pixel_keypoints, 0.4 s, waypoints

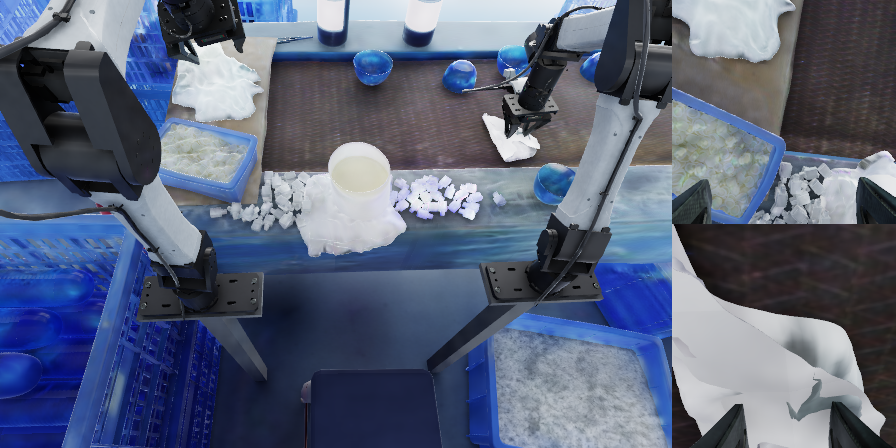R 430 -220 933, 2 54 84, 99 -12 5, 41. L -196 -285 641, 5 15 99, 97 -24 -1, 72. Camera 705, 4 -51 -86

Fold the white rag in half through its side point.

R670299500636358503663362499 L395182601438240582400271579
